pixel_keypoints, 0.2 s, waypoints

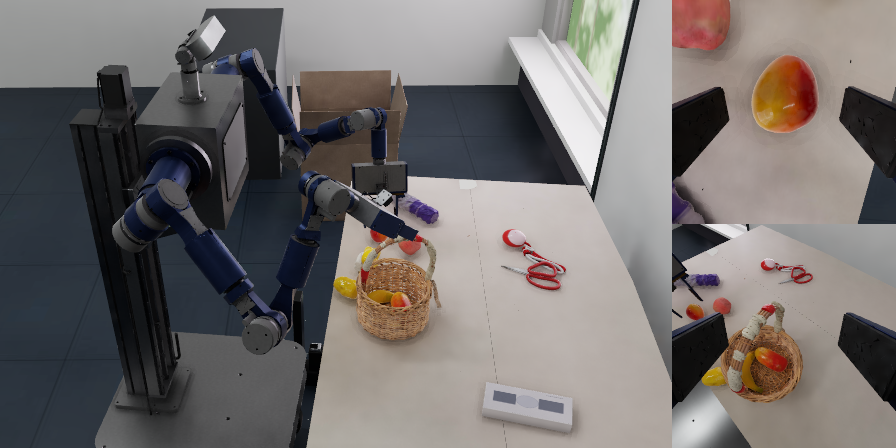R 136 3 1684, 60 26 76, 62 44 -65, 83. L 127 -6 2196, 3 96 29, -100 5 -6, 82. Camera 1290, 0 -83 -56

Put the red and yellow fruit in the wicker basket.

R530480500545486501578518499 L543447503527508503559506503
